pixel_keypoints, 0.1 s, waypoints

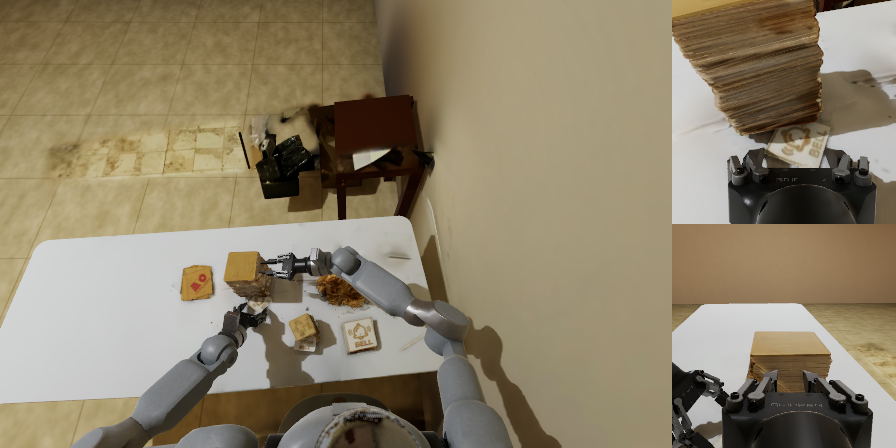R -250 149 1198, -95 8 30, 8 -87 48, 30. L -289 296 1278, 15 -24 96, 97 20 -10, 74. Camera 1274, 1 -48 -88

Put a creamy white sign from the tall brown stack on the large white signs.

R459563500426573502428557498 L406659486426635489412630485
